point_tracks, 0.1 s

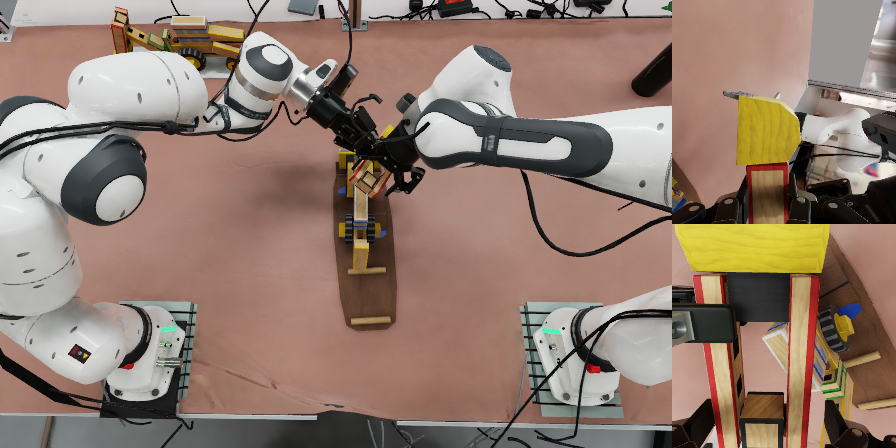R 74 -93 876, -46 45 76, 78 61 11, 89. L 90 -168 905, 78 61 12, 35 -27 -90, 32. Camera 1057, -3 -31 -95
0: (402.3, 148.5, 0.784)
1: (350.5, 165.6, 0.869)
2: (389.2, 196.7, 0.882)
10: (334.3, 115.1, 0.891)
11: (381.4, 144.1, 0.882)
12: (371.3, 154.2, 0.928)

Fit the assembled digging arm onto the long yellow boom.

0: (401.0, 147.1, 0.783)
1: (349.1, 164.4, 0.868)
2: (387.8, 195.5, 0.881)
10: (334.4, 115.1, 0.891)
11: (378.2, 147.3, 0.896)
12: (374.2, 151.3, 0.914)
